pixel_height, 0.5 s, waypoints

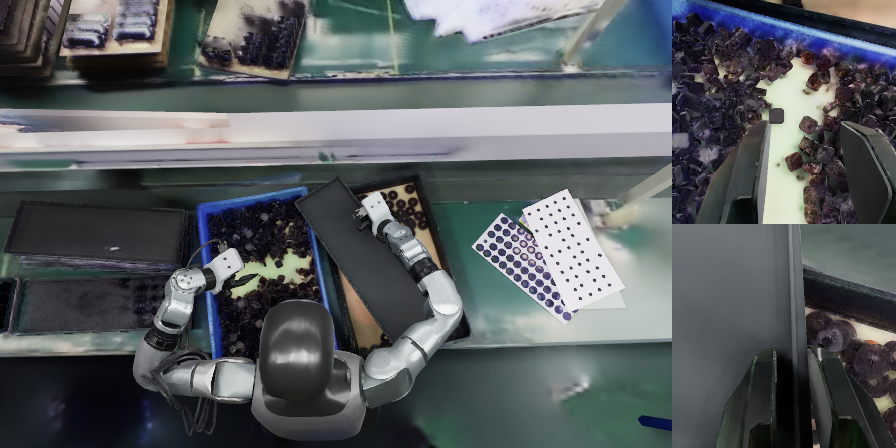R 73 1016 409, -46 59 66, 83 4 55, 13. L -199 943 236, 67 65 37, 46 4 -89, 33. Camera 1110, 0 94 35, 100 0 0

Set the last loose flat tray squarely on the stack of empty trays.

R370189100500573498487 L298282166499562502501
